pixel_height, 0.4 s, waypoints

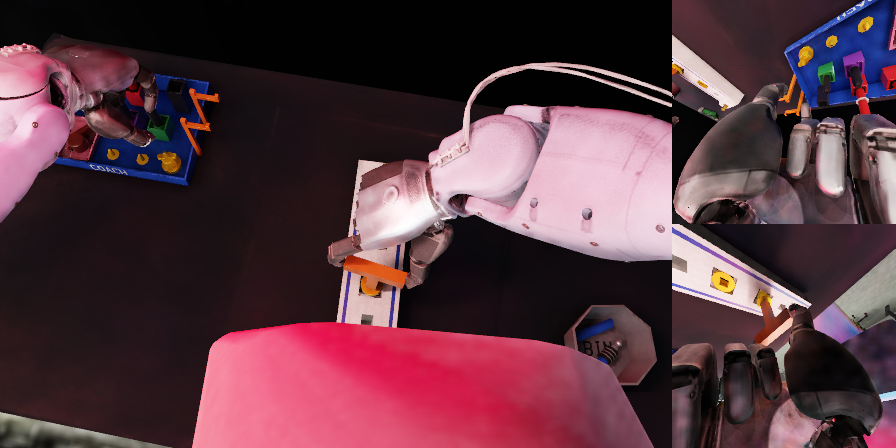R 56 660 187, -4 99 -13, 94 -1 -33, 73, tips -61 -47 201, -61 -137 202, -28 -75 101, -8 -76 93, 11 -84 84. L -255 656 382, 14 99 -2, -9 3 100, 35, tips -50 73 196, -48 117 195, -28 79 96, -7 80 91, 13 87 82. Camera 790, 0 94 34, 100 0 0

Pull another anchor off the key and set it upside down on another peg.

R385252173501511500457t500500500i500500500 L146121134500500500502t500501500i500499500r500500500
